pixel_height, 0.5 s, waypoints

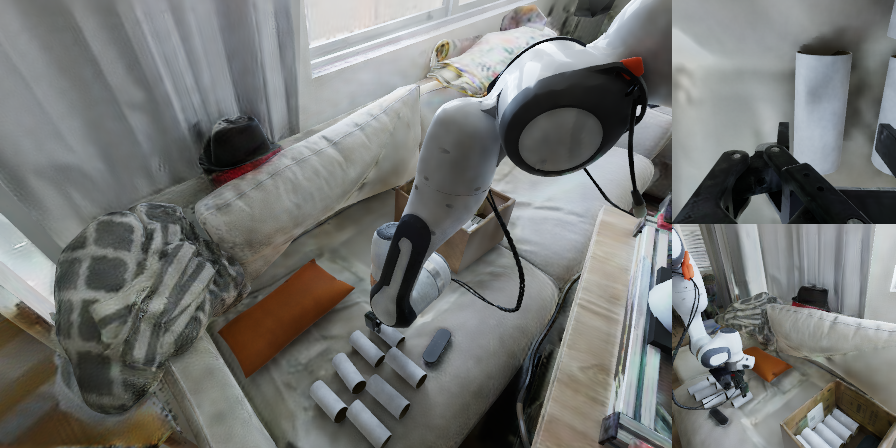R 88 834 453, 0 100 -6, -75 -4 -67, 65. Camera 1071, -4 70 71, 100 6 0

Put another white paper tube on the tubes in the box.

R387322238501499500501
